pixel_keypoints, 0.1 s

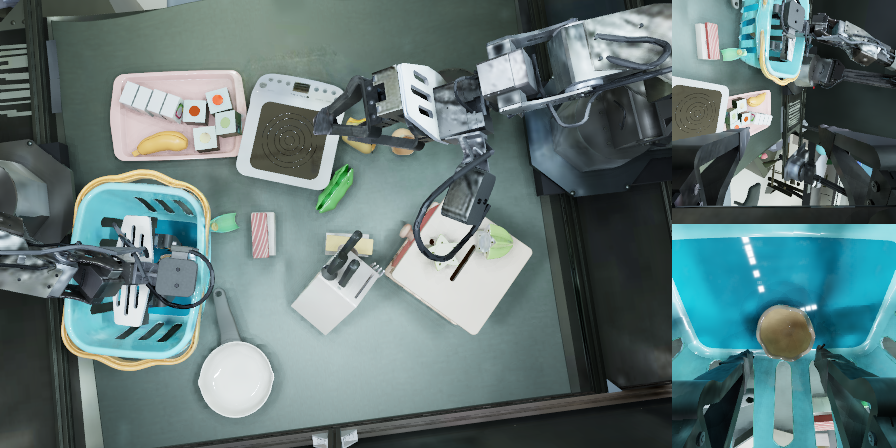R -252 72 736, 33 8 94, 8 -100 5, 48. L 6 -96 474, -83 17 53, -54 3 -84, 62. Camera 774, 0 -7 -100

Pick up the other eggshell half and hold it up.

R270571435331605445336532445 L621318549495347575542374559
